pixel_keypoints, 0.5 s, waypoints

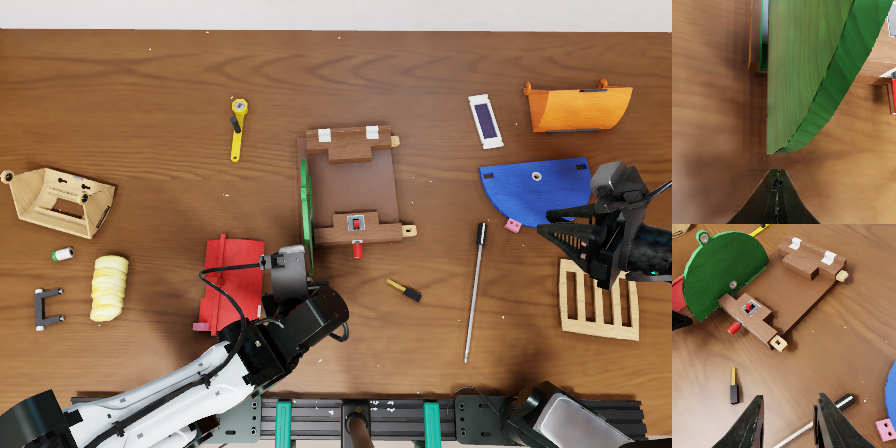R 279 2 584, -70 -27 66, 65 -62 44, 23. L -43 101 754, 17 -35 92, 96 -14 -23, 0. Camera 786, 0 -32 -95

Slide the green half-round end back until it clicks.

R822544500707516501720488498 L457631507480575507469577507
